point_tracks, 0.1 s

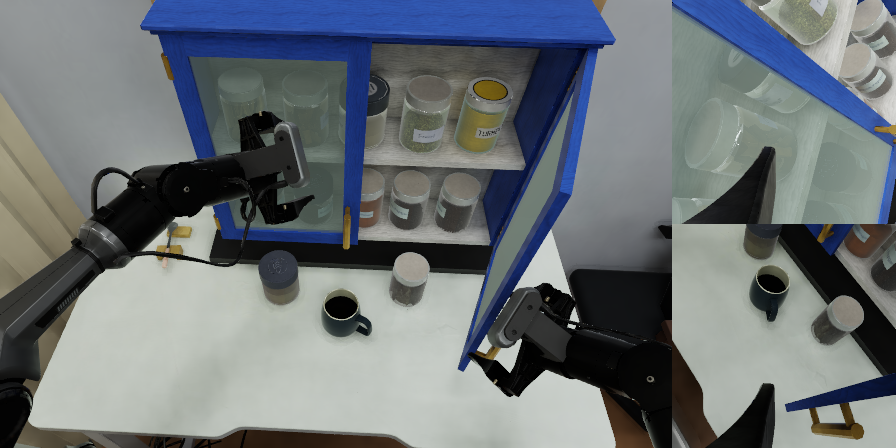R 227 146 644, -40 -4 92, 61 -76 24, 100. L -59 -88 674, 58 -23 78, 24 97 10, 99. Camera 965, 0 -62 -79
0: (572.2, 353.4, 0.534)
1: (474.7, 363.4, 0.630)
2: (519.6, 294.5, 0.658)
10: (234.6, 175.9, 0.581)
11: (306.1, 203.3, 0.680)
12: (285.9, 124.0, 0.668)

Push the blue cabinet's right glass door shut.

0: (548.1, 328.6, 0.540)
1: (456.6, 351.2, 0.630)
2: (490.3, 276.4, 0.662)
10: (234.6, 176.0, 0.581)
11: (306.2, 203.4, 0.681)
12: (285.8, 123.7, 0.668)
